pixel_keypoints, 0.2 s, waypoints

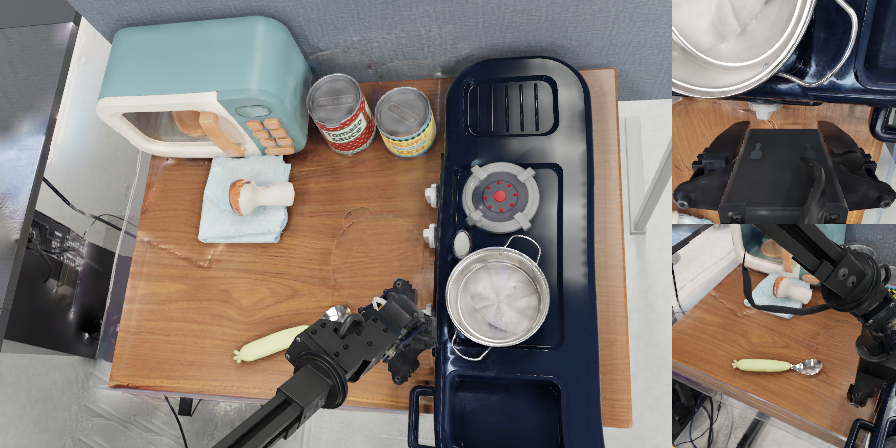R 75 111 709, 28 12 95, -2 99 -12, 48. Camera 741, -26 -32 -91

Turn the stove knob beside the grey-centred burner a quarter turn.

R550662500574615499573699500
